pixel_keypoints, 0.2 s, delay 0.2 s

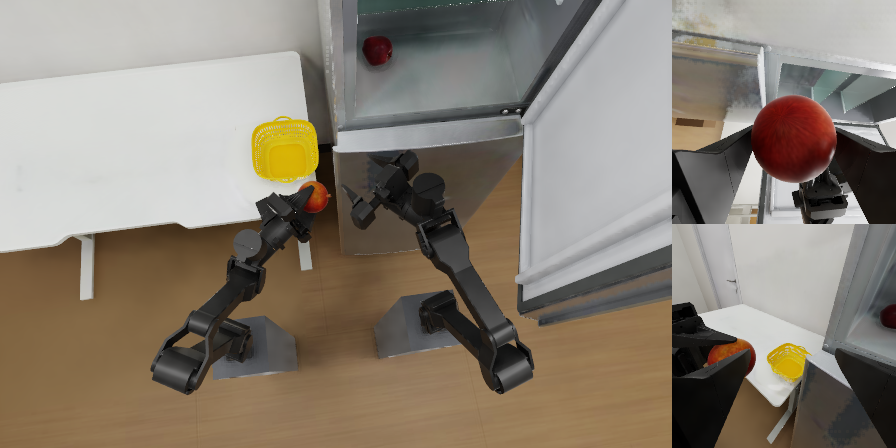R 51 -109 916, -72 -55 43, 67 -72 20, 86. L -51 -60 967, 69 -71 14, -17 -35 -92, 66. Camera 1224, 0 -32 -95

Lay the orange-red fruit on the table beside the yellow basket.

R592427449533395463575355461 L440516500473449503482471497
